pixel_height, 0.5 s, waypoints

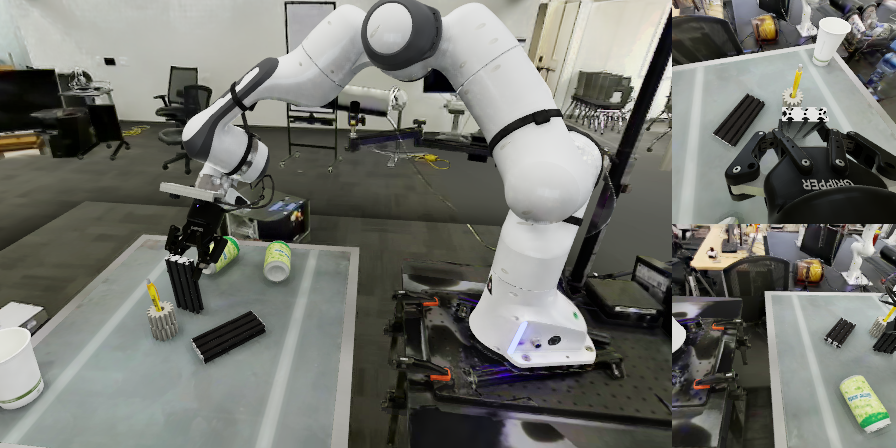R -323 476 661, -26 71 -65, -93 0 37, 61. Camera 573, 1 47 88, 100 -1 0

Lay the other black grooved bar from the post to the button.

R185276092499499499526
